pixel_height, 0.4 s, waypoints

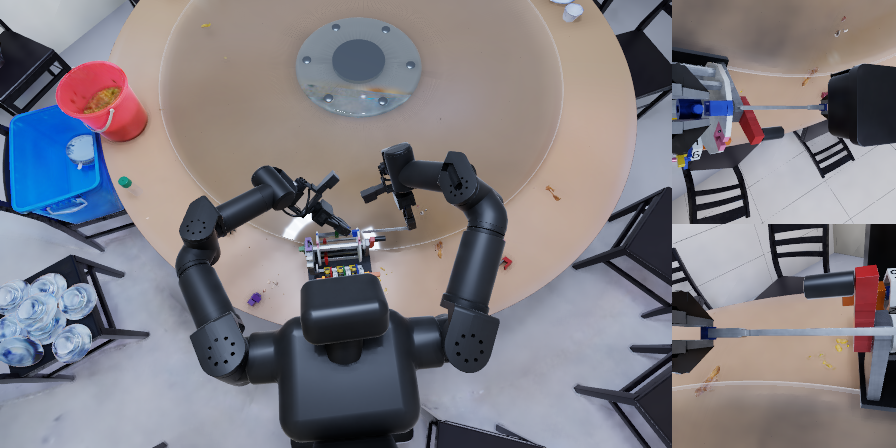R 230 1079 376, 31 68 -66, -6 71 70, 12. L 12 1077 357, 76 49 -43, 6 -70 -71, 18. Camera 1258, -2 94 33, 100 2 0

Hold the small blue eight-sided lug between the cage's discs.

R411224179500500500488 L345230178500500500482
